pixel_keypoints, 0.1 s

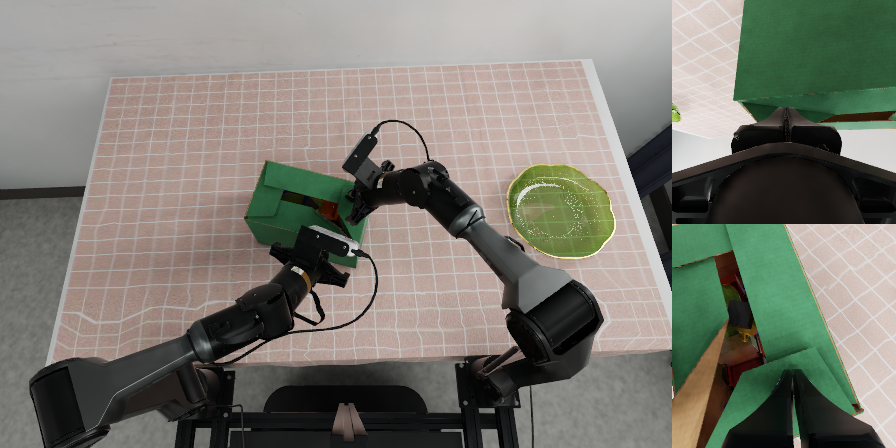R 32 -57 818, -46 5 89, 53 -79 31, 0. L -24 45 758, 31 -33 89, -91 -38 18, 0. Camera 915, -2 -37 -93

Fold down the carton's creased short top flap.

R545451522511468520515457519 L462578500
